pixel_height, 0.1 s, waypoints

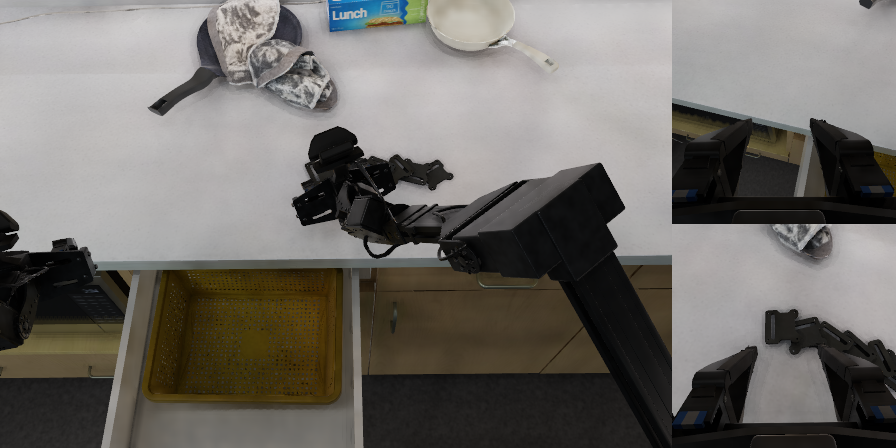R -22 799 546, -22 61 77, 93 -12 35, 63. L -407 722 380, -20 59 78, 97 0 24, 58. Camera 845, -2 87 50, 100 2 0

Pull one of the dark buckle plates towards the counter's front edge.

R328182039499499499499 L049251124500501500501
